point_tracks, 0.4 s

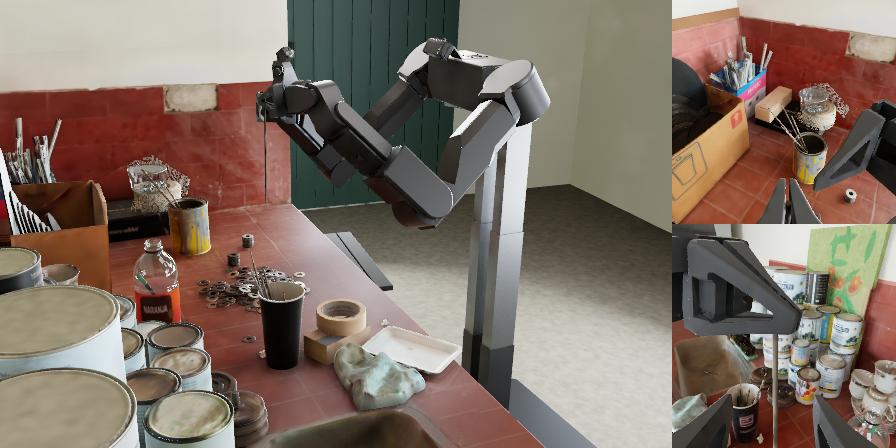R -149 -250 1715, -14 34 -93, -99 -7 13, 46. L -160 -270 1656, -75 -5 66, 64 -27 72, 2. Base. Camera 792, 0 -94 -34
0: (281.4, 103.5, 1.827)
1: (284.5, 114.3, 1.711)
2: (256.0, 112.9, 1.720)
10: (302.6, 97.5, 1.577)
11: (266.5, 99.9, 1.664)
12: (259.3, 101.4, 1.648)
base: (0.000, 0.000, 0.000)

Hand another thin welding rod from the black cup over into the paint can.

0: (279.6, 105.0, 1.811)
1: (282.6, 115.9, 1.695)
2: (253.8, 114.6, 1.704)
10: (303.8, 96.1, 1.588)
11: (267.6, 98.4, 1.674)
12: (261.1, 99.8, 1.660)
